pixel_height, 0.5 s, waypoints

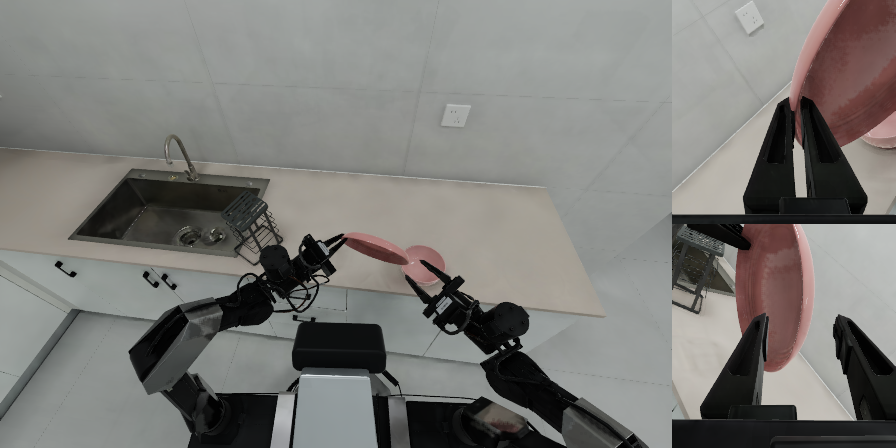R 161 549 326, -66 -14 74, 65 -60 47, 38. L 3 559 426, 77 -5 63, 59 44 -68, 5. Camera 903, -2 76 64, 100 2 0

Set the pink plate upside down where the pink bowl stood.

R418272358508500496501 L333235374533497497495
